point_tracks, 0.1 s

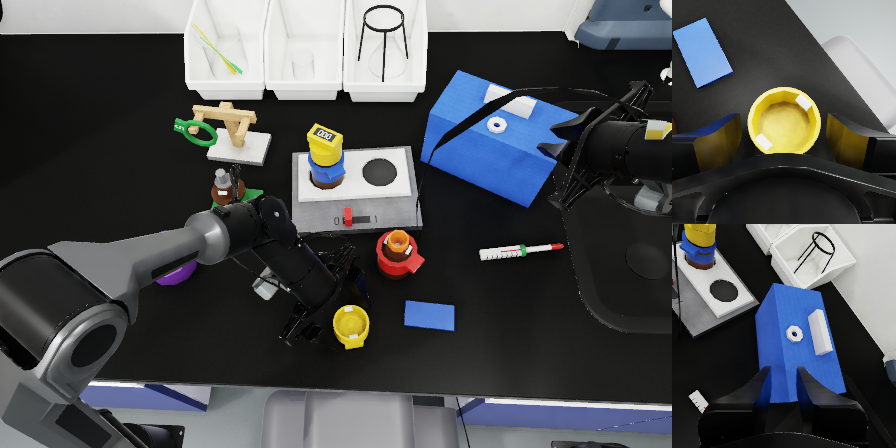R 284 -107 586, -27 -25 93, 57 -82 -6, 22. L 18 147 673, 53 68 51, -58 73 -37, 72. Camera 697, -4 -48 -87
0: (638.2, 150.6, 0.474)
1: (545.7, 154.7, 0.587)
2: (565.0, 127.7, 0.585)
10: (302.3, 272.1, 0.612)
11: (330.0, 348.2, 0.656)
12: (365.4, 298.0, 0.690)

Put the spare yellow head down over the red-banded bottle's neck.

0: (638.1, 150.6, 0.474)
1: (545.6, 154.8, 0.587)
2: (565.0, 127.7, 0.585)
10: (302.3, 272.1, 0.613)
11: (330.8, 347.3, 0.657)
12: (364.9, 298.8, 0.690)
